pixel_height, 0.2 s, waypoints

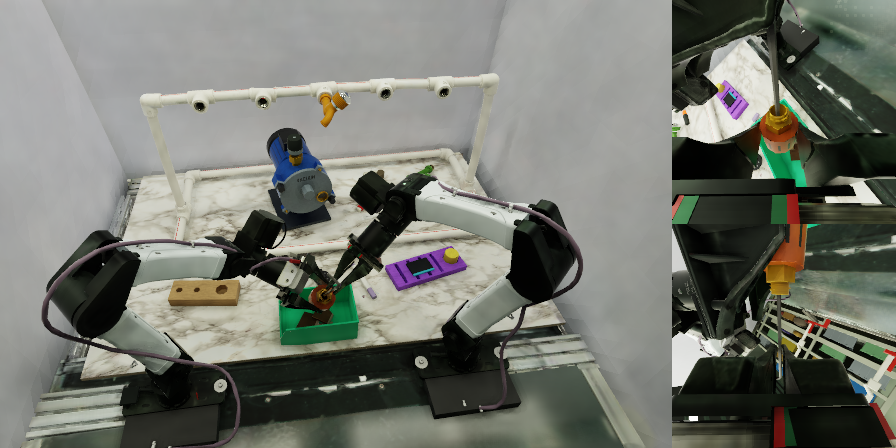R 2 648 502, -65 61 -44, 75 46 -48, 5. L -31 746 545, 89 36 -28, -41 37 -83, 52. Camera 886, 0 70 72, 100 0 0

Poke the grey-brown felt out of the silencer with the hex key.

R337284237500500500495 L322297141500500500459
